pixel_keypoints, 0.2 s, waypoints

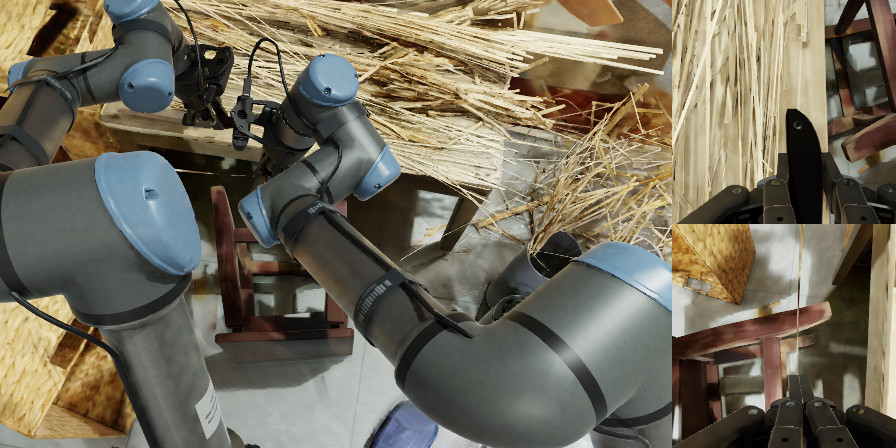R -132 -89 1035, -41 33 85, 4 -92 38, 1. L -225 -202 1125, 26 40 88, -20 91 -36, 24. Camera 1010, 0 -37 -93

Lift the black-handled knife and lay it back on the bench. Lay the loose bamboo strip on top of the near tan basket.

R443410480419460482420448480 L355296513383358516386345508
